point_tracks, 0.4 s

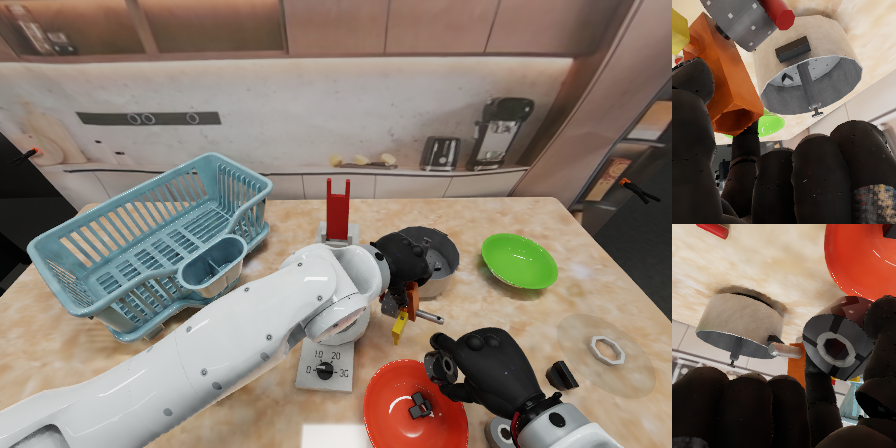R 180 236 464, -41 50 77, -1 84 -55, 47, tips -14 -124 190, -12 -175 189, -10 -141 106, 3 -138 95, 18 -131 88. L 134 125 513, 38 79 48, 52 -61 60, 25, tips -4 135 182, -2 172 178, -14 141 92, 4 140 85, 17 139 82. Camera 615, 0 -70 -71
0: (508.1, 356.5, 0.372)
1: (440.6, 344.7, 0.483)
2: (448.7, 389.6, 0.446)
3: (-0.014, -0.124, 0.190)
4: (-0.012, -0.175, 0.189)
5: (-0.010, -0.141, 0.106)
6: (0.003, -0.138, 0.095)
7: (0.018, -0.131, 0.088)
10: (390.0, 242.7, 0.455)
11: (413.4, 283.3, 0.526)
12: (404.4, 302.1, 0.499)
13: (-0.004, 0.135, 0.182)
14: (-0.002, 0.172, 0.178)
15: (-0.014, 0.141, 0.092)
16: (0.004, 0.140, 0.085)
17: (0.017, 0.139, 0.082)

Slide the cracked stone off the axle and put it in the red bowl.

0: (476.7, 367.5, 0.358)
1: (426.1, 364.5, 0.465)
2: (437.8, 397.6, 0.439)
10: (390.0, 242.9, 0.455)
11: (411.6, 287.4, 0.520)
12: (406.4, 298.1, 0.505)
